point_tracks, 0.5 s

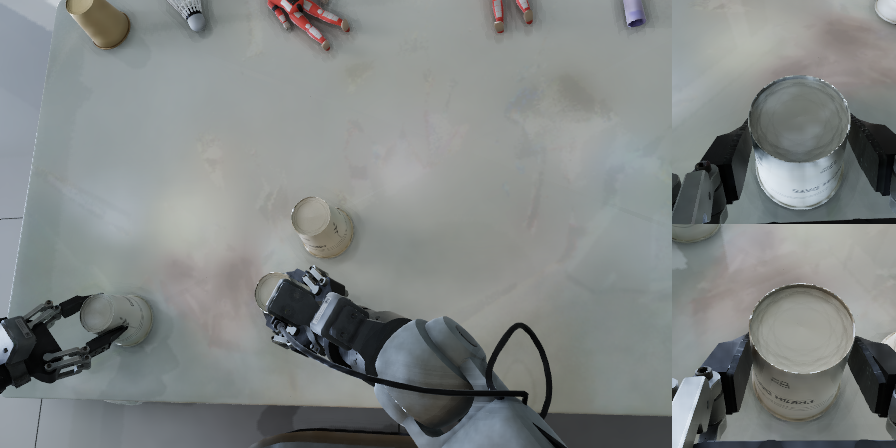R -72 91 843, -50 -15 85, 47 -87 12, 57. L -311 123 899, 71 -38 59, 65 67 -36, 57. Camera 851, -25 -26 -93
0: (325.0, 321.3, 0.741)
1: (265.1, 321.8, 0.838)
2: (294.0, 269.0, 0.848)
10: (22.2, 357.2, 0.829)
11: (124.3, 334.0, 0.886)
12: (94.9, 293.9, 0.913)

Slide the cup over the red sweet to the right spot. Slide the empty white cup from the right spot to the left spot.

0: (228.9, 262.5, 0.790)
1: (181.6, 283.1, 0.882)
2: (199.8, 231.5, 0.896)
10: (22.0, 357.6, 0.829)
11: (123.7, 333.9, 0.886)
12: (95.0, 294.8, 0.913)
